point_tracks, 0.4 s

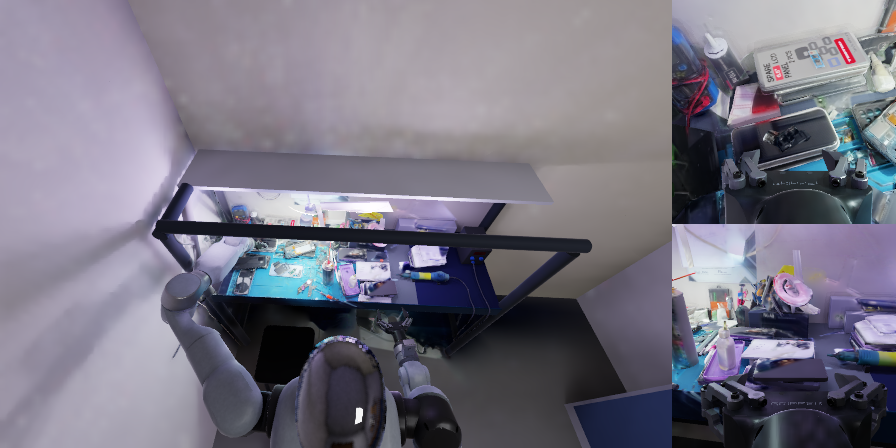R 230 359 1175, -10 -55 83, 99 -7 8, 102. L -390 104 1412, 7 8 99, 95 29 -9, 76. Camera 1239, 2 -63 -77
0: (397.9, 332.4, 1.075)
1: (375.8, 309.1, 1.170)
2: (403.6, 306.5, 1.180)
10: (251.4, 243.9, 1.292)
11: (269.0, 246.9, 1.407)
12: (251.6, 241.4, 1.416)

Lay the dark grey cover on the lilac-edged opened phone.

10: (246.7, 246.0, 1.283)
11: (265.7, 252.6, 1.389)
12: (251.5, 242.3, 1.411)
